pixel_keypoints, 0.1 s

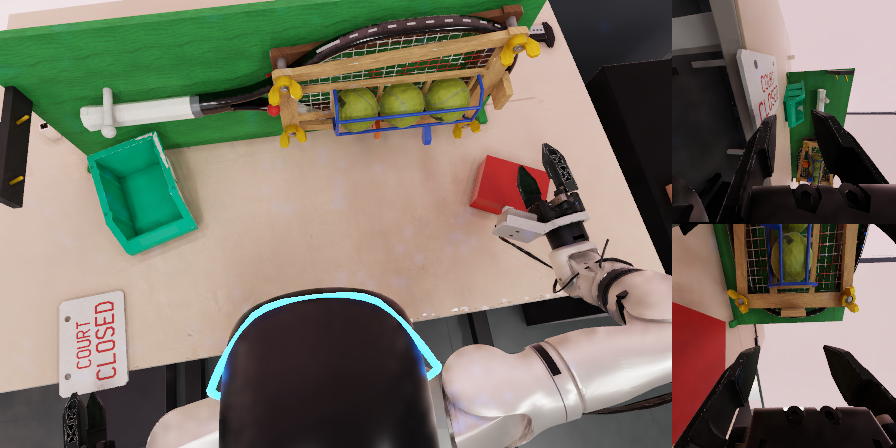R 293 -91 610, -25 -93 28, 2 -30 -95, 69. L -363 254 592, -33 -85 40, 2 -43 -90, 34. Camera 692, 0 -31 -95

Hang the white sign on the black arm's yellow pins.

R730522500683428503714386496 L263889518247778530266782520
